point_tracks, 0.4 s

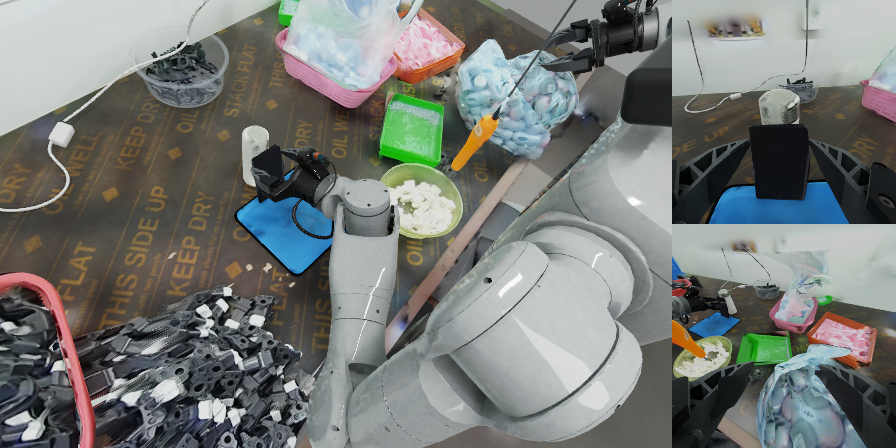R 465 -367 851, -86 4 51, 28 -79 54, 79. L -135 -127 806, -74 -44 51, 67 -54 51, 72. Camera 747, 16 -50 -85
0: (616.5, 40.6, 0.790)
1: (549.3, 68.9, 0.824)
2: (548.8, 43.5, 0.878)
10: (311.7, 185.0, 0.745)
11: (286.7, 152.4, 0.829)
12: (253.2, 172.9, 0.783)

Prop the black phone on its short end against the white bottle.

10: (312.2, 185.0, 0.746)
11: (288.4, 151.2, 0.831)
12: (252.4, 173.6, 0.781)
